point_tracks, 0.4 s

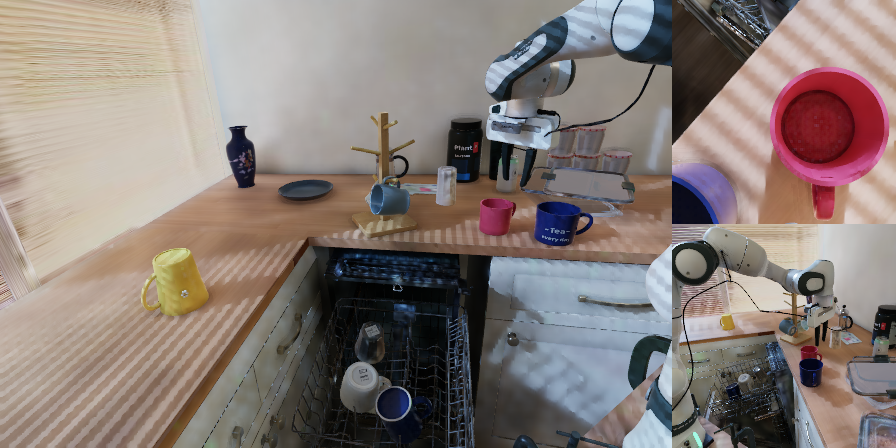R 495 -124 1030, 7 91 40, -44 -34 83, 45. Camera 478, -7 -91 -40
0: (520.2, 135.8, 0.981)
1: (524.5, 182.3, 1.002)
2: (504.9, 176.8, 1.057)

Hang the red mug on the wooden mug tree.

0: (518.6, 150.1, 0.994)
1: (523.3, 195.7, 1.016)
2: (503.7, 189.3, 1.071)
